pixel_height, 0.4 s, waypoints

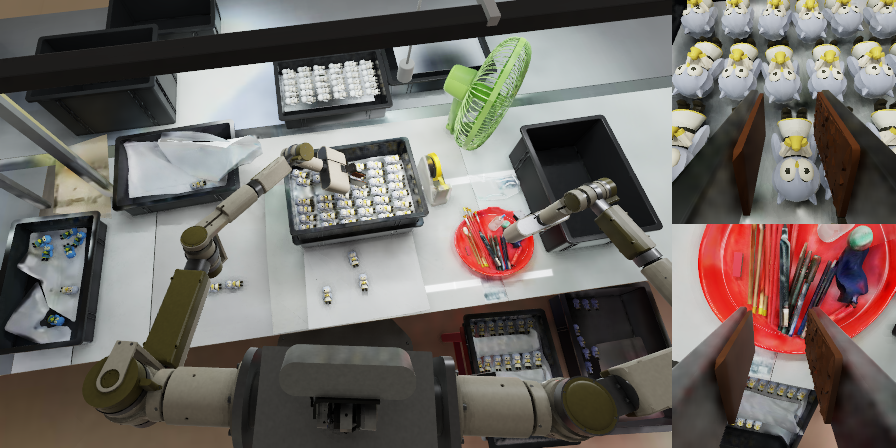R 525 1071 393, -3 100 8, 93 0 38, 27. L 68 1129 626, 74 67 10, 13 1 -99, 25. Camera 1273, -1 93 38, 100 2 0

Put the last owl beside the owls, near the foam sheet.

R513237202500500500501 L361181135500500500498
